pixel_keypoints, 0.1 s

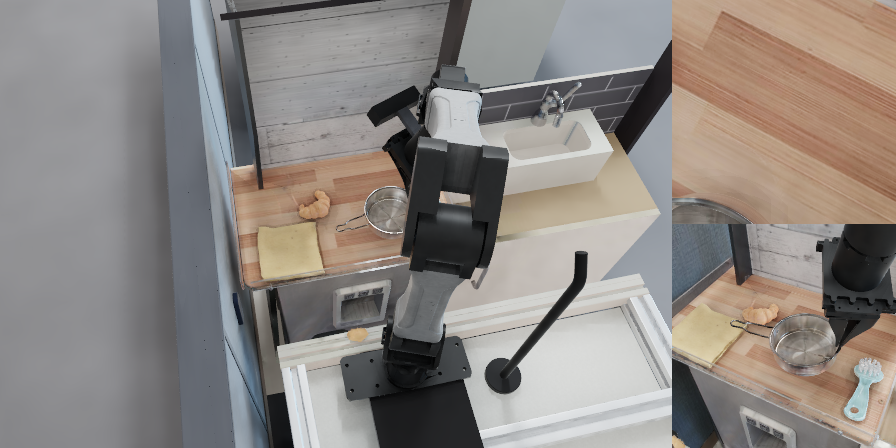R 134 -46 1001, -29 32 90, 78 -47 42, 3. Camera 903, 1 -52 -85

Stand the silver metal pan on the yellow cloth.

R609417498574462500580456498
